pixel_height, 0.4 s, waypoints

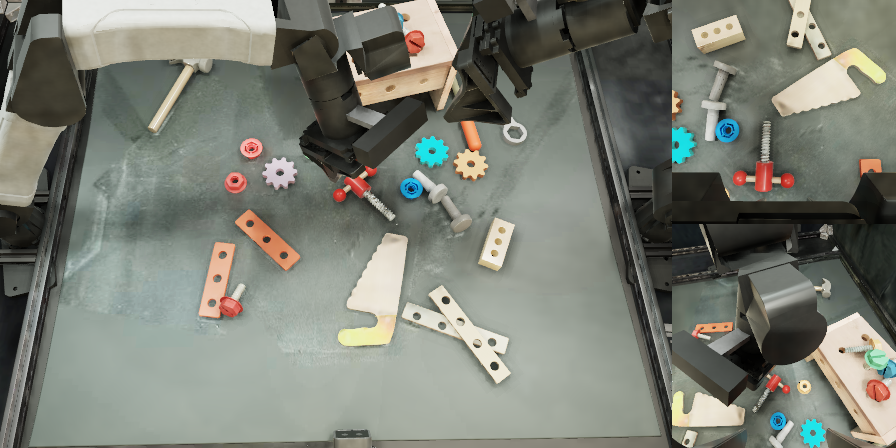R 153 519 396, -74 66 16, 20 -1 98, 74. L 21 662 373, 31 89 -33, -70 -2 -72, 38. Camera 758, 2 92 40, 100 -2 0

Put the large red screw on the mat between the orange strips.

L352157086503504502499
